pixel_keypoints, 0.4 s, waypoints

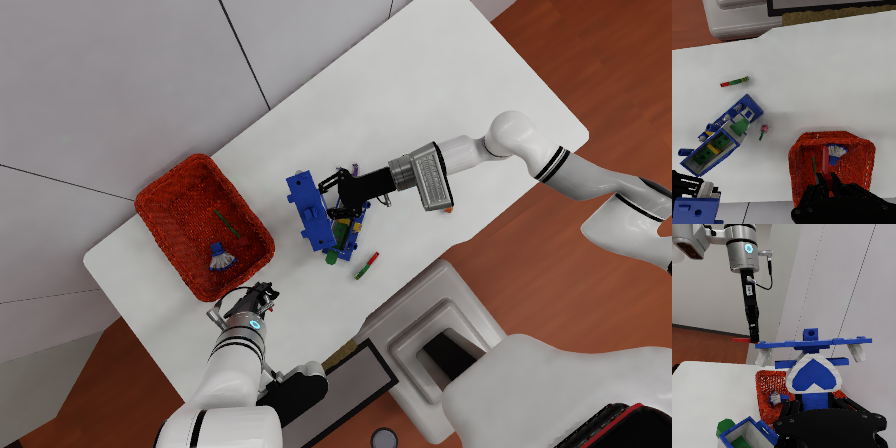R -28 -38 603, -93 31 19, -35 -92 -19, 30. L -138 115 571, -13 -18 98, -81 58 0, 9. Camera 825, 0 -9 -100

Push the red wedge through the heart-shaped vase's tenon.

R548436500487477495483462505 L386537297402495337413486334
